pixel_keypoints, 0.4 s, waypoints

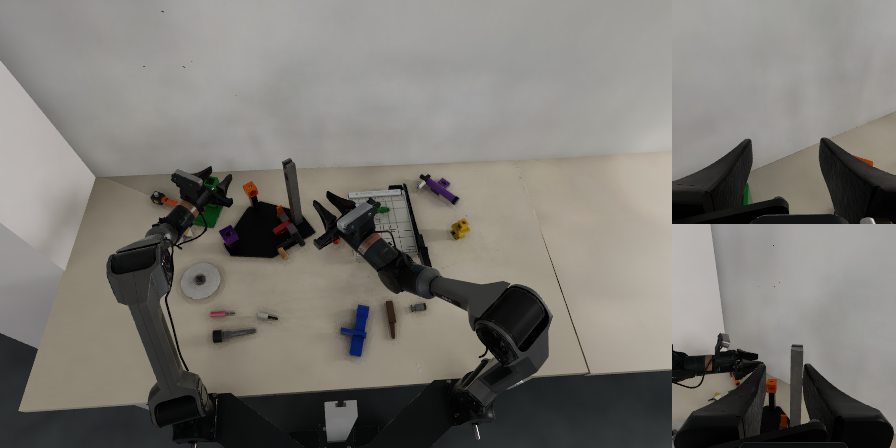R -25 -49 873, -67 -66 34, 74 -56 37, 29. L -324 -135 1106, 39 -70 59, 92 37 -17, 55. Camera 992, 0 -53 -85

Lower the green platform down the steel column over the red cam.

R528526499481481499500461502 L352486529387446532360436531
